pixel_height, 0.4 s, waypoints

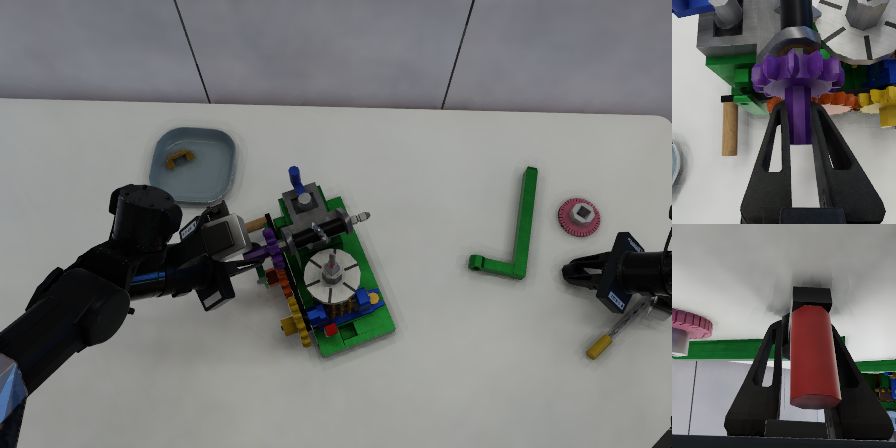R 359 877 279, -55 79 27, -45 0 -89, 23. L -108 755 263, 69 63 36, 36 13 -92, 16. Camera 894, 0 93 38, 100 0 0

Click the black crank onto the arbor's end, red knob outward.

R580252071519479496477 L255254140473500489484
